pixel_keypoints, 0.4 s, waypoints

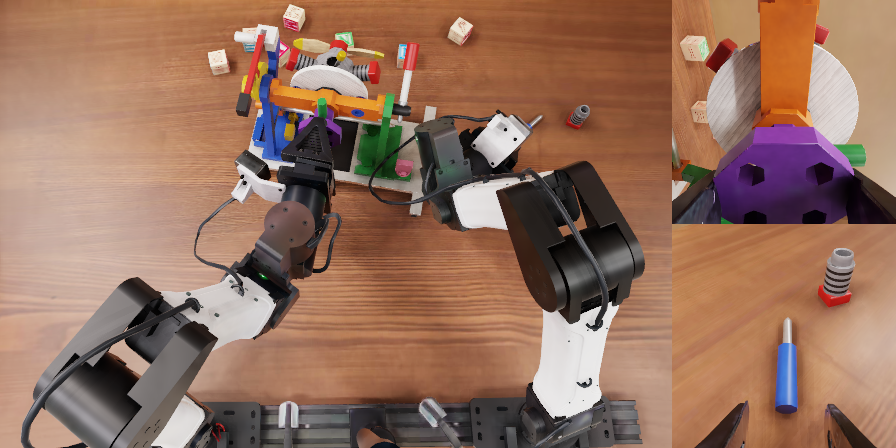R 283 -134 935, 70 -46 55, 66 72 -23, 37. L -23 -119 775, 18 -92 36, -2 -37 -93, 58. Camera 886, -1 -30 -95

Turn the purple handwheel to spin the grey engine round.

R628425500658364499680396501 L466489500482352507485389494
